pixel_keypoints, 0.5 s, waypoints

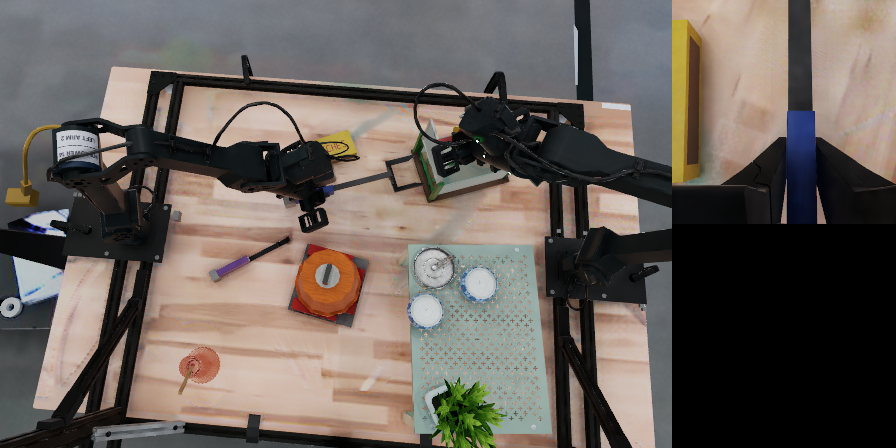R 231 -165 881, -28 -37 89, -90 41 -11, 17. L -27 -67 1001, 49 9 86, 26 93 -25, 13. Camera 1005, 1 -25 -97

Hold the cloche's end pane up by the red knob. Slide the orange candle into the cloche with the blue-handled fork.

R662390500630363499619371501 L449439499483461502481448499
